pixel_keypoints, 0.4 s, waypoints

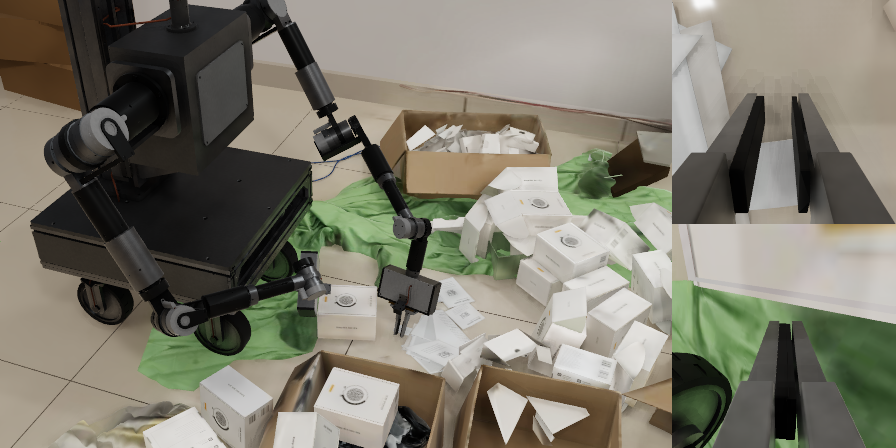R -65 195 2049, 4 34 94, -5 94 -33, 0. L 169 285 2007, -18 94 28, -85 -29 45, 11. Camera 1387, 0 -83 -56

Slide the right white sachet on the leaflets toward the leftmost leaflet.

R473590500476601500476612500 L572599500557657501569664499
